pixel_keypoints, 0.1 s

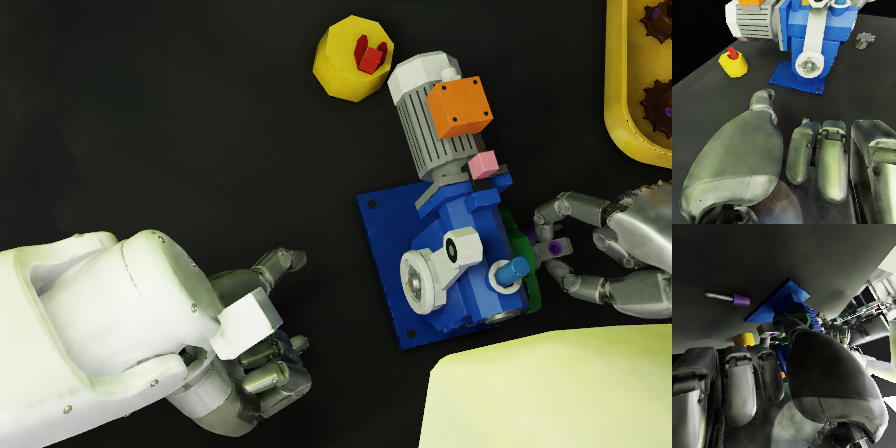R 189 25 931, -72 17 67, 16 98 -8, 13, tips -43 -87 194, -41 -107 195, -22 -77 100, -1 -79 92, 17 -86 81. L -26 68 854, 75 -33 57, 1 87 49, 71, tips -56 59 199, -55 142 200, -20 76 100, 0 78 94, 19 84 83. Camera 900, 24 -29 -93

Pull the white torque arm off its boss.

R826494498701529498706562497t500500500i500500500 L347714500470695501467550499t500500500i500500500
